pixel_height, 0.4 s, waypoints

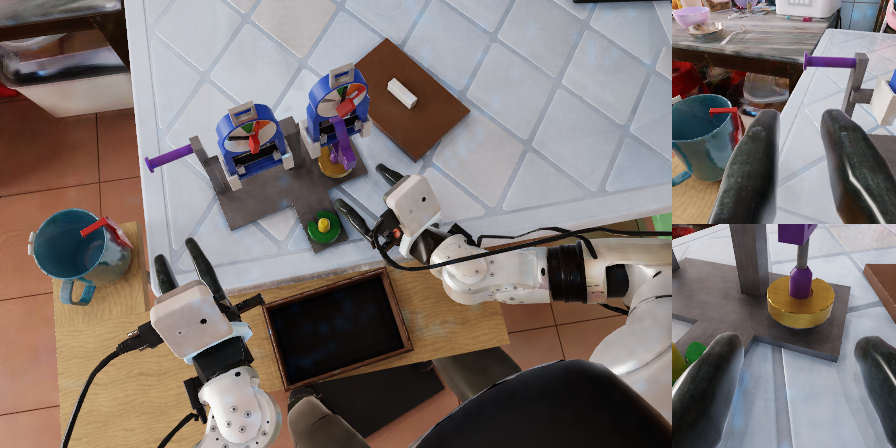R 34 631 207, -65 28 71, 74 1 67, 59. L -156 504 98, -44 15 89, 90 1 44, 21. Camera 680, 0 97 25, 100 0 0

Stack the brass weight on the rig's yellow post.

R363184056502501502501 L177255176500500500501
